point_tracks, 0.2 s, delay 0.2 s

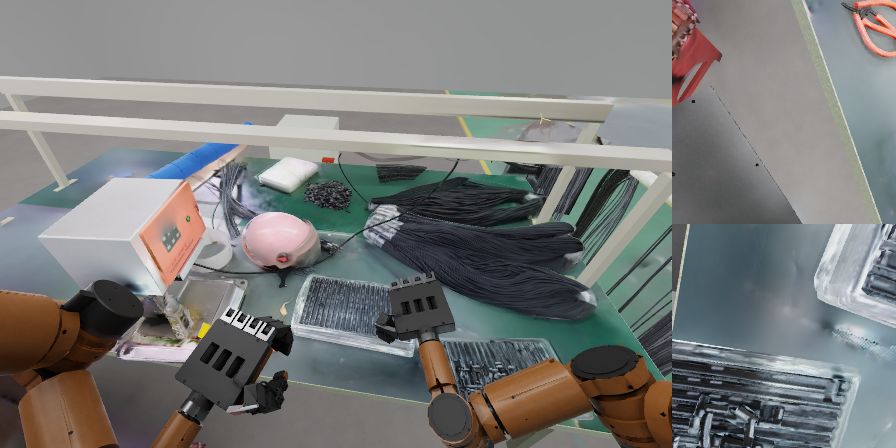R 181 259 802, 7 70 71, -55 62 -56, 23, tips -98 -80 143, -91 -106 142, -61 -116 142, -37 -90 42, -19 -109 35. L -118 297 630, 37 61 71, -17 -70 69, 41, tips -94 77 146, -98 118 149, -73 135 148, -37 90 43, -18 109 35. Base. Head 0 39. Camera 787, 0 -78 -63
0: (406.2, 295.0, 0.717)
1: (405.0, 311.6, 0.814)
2: (398.4, 324.2, 0.790)
3: (-0.098, -0.080, 0.143)
4: (-0.091, -0.106, 0.142)
5: (-0.061, -0.116, 0.142)
6: (-0.037, -0.090, 0.042)
7: (-0.019, -0.109, 0.035)
10: (249.8, 343.8, 0.545)
11: (281.1, 347.3, 0.651)
12: (282.3, 376.2, 0.609)
13: (-0.094, 0.077, 0.146)
14: (-0.098, 0.118, 0.149)
15: (-0.073, 0.135, 0.148)
16: (-0.037, 0.090, 0.043)
17: (-0.018, 0.109, 0.035)
base: (0.000, 0.000, 0.000)
head: (0.000, 0.685)

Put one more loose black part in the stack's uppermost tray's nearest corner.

0: (402.1, 294.9, 0.722)
1: (401.3, 311.5, 0.820)
2: (394.8, 323.8, 0.796)
3: (-0.097, -0.080, 0.143)
4: (-0.092, -0.107, 0.142)
5: (-0.061, -0.115, 0.141)
6: (-0.038, -0.091, 0.042)
10: (249.8, 343.8, 0.545)
11: (281.1, 347.5, 0.650)
12: (282.3, 375.9, 0.609)
13: (-0.095, 0.077, 0.146)
16: (-0.037, 0.091, 0.043)
